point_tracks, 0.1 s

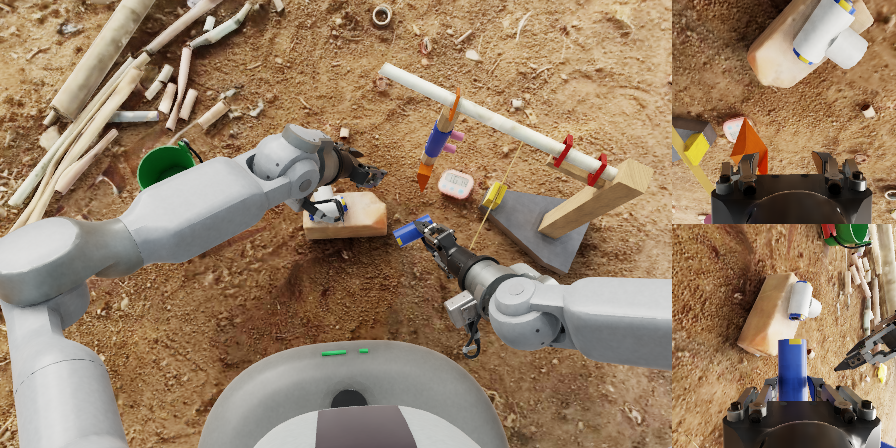R 154 12 1051, -37 -38 85, -41 -75 -52, 32. L 70 -115 1110, 49 -10 87, -73 -59 35, 60. Camera 1255, 0 -26 -97
0: (456.6, 259.1, 0.949)
1: (425.3, 241.2, 1.065)
2: (415.6, 219.7, 1.038)
10: (342.3, 164.8, 1.006)
11: (357.1, 152.9, 1.124)
12: (388.0, 176.0, 1.096)

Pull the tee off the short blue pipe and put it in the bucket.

0: (456.6, 259.2, 0.950)
1: (422.3, 234.6, 1.056)
2: (418.7, 226.5, 1.046)
10: (338.4, 171.9, 1.013)
11: (346.4, 161.2, 1.134)
12: (380.8, 179.5, 1.109)
